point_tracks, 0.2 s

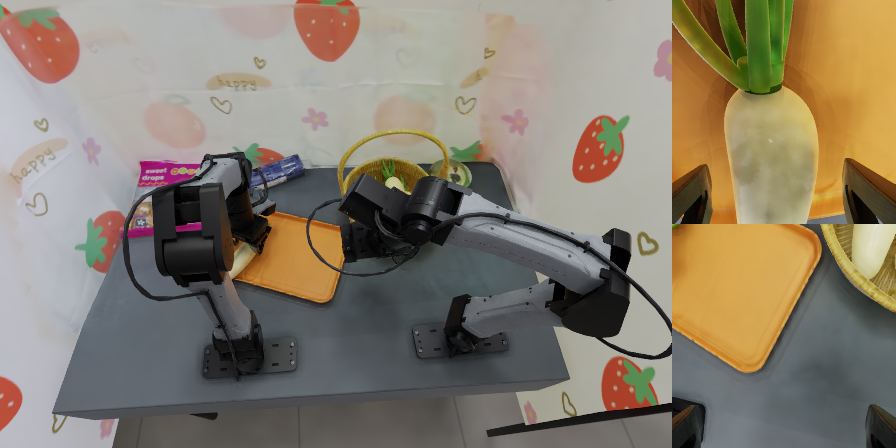R 57 43 721, -26 22 94, 96 -9 28, 80. L -217 52 912, -3 67 74, 91 33 -27, 65. Camera 841, -2 -53 -85
0: (389.4, 233.8, 0.608)
1: (340.7, 248.8, 0.707)
2: (388.6, 243.5, 0.735)
10: (239.4, 211.3, 0.823)
11: (262.4, 251.3, 0.901)
12: (233.1, 239.2, 0.923)

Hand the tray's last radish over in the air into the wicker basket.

0: (389.3, 233.9, 0.608)
1: (340.5, 248.9, 0.707)
2: (388.7, 243.6, 0.735)
10: (241.7, 216.7, 0.843)
11: (262.6, 256.4, 0.919)
12: (234.0, 243.8, 0.942)
